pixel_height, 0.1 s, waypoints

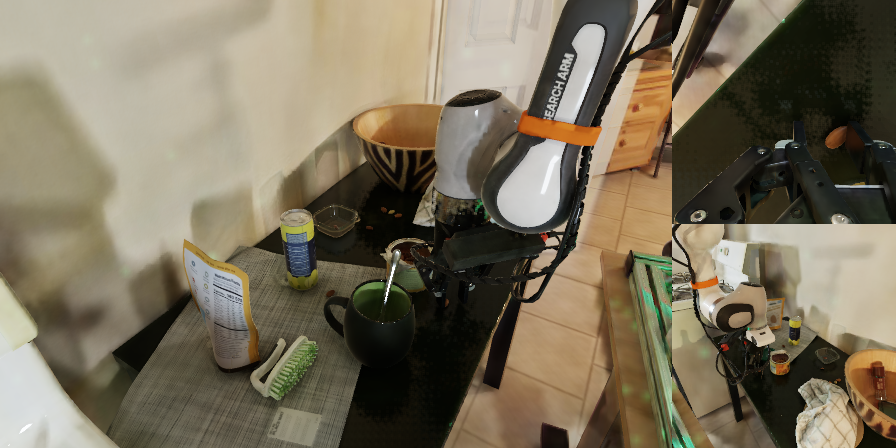R 174 522 554, 2 100 -2, -98 2 -21, 36. Camera 540, -3 55 84, 100 5 0

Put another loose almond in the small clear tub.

R446298015502501502499
